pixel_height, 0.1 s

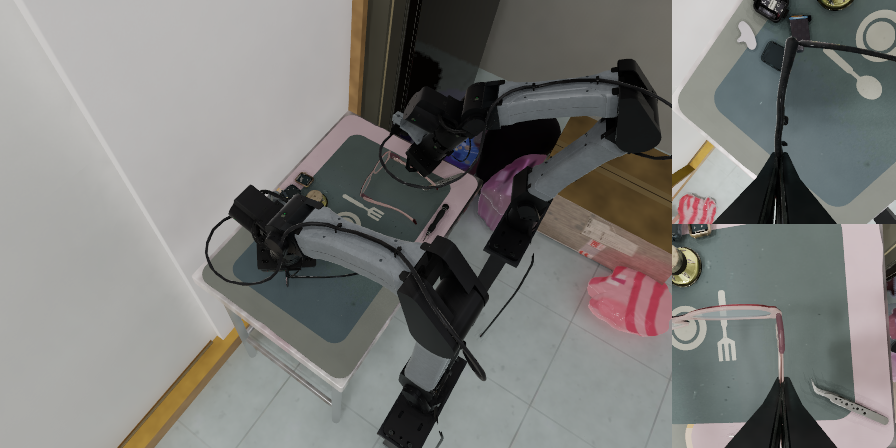R 169 870 677, -36 91 19, 63 9 77, 2. L -94 850 438, -12 95 30, 99 9 10, 5. Camera 970, 0 86 52, 100 0 0

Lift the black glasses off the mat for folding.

R398173096501506501498 L280260129505493505495
